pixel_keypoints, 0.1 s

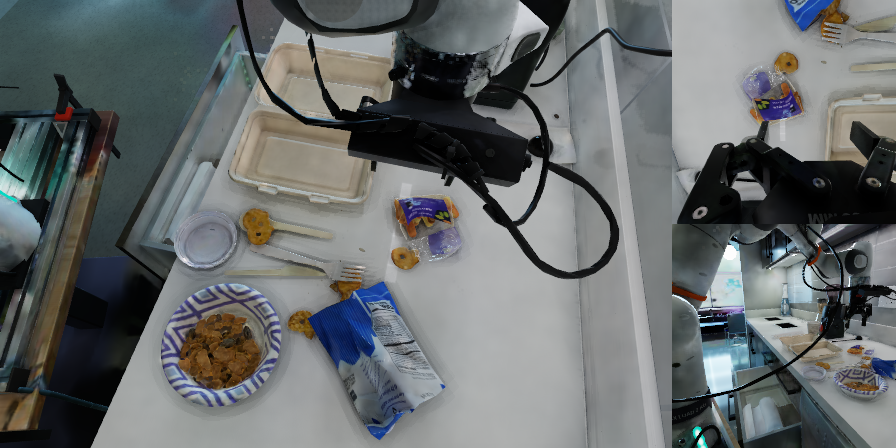R 94 -65 483, 3 43 90, -97 -22 13, 85. Camera 539, -1 -45 -89

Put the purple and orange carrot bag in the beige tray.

R617352554631439559554450521
